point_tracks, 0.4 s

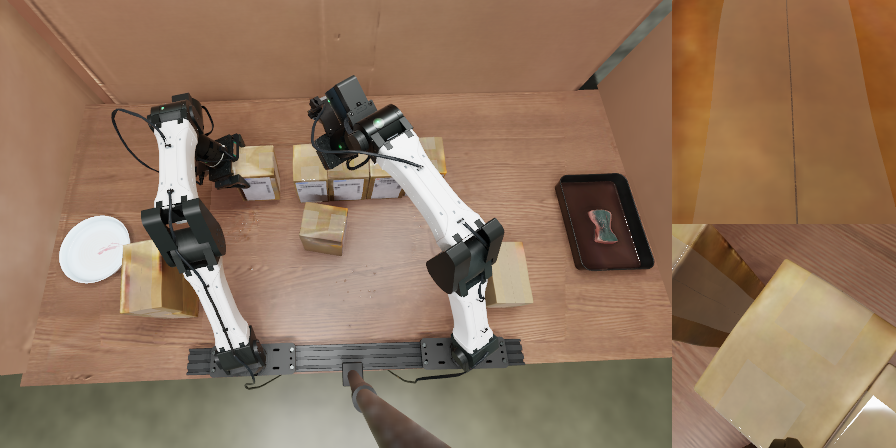R -29 -163 778, -47 -1 88, 76 -52 40, 0. L -228 -135 878, 47 23 85, -8 -95 30, 81. Camera 908, -1 -32 -95
0: (349.8, 140.8, 0.672)
1: (319.5, 153.6, 0.774)
2: (326.4, 149.8, 0.782)
10: (208.8, 151.4, 0.776)
11: (246.0, 153.1, 0.894)
12: (246.0, 189.2, 0.863)

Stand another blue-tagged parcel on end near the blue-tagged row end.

0: (349.8, 140.8, 0.672)
1: (319.5, 153.6, 0.774)
2: (326.4, 149.7, 0.782)
10: (215.2, 155.3, 0.789)
11: (252.7, 160.5, 0.902)
12: (251.9, 190.7, 0.872)
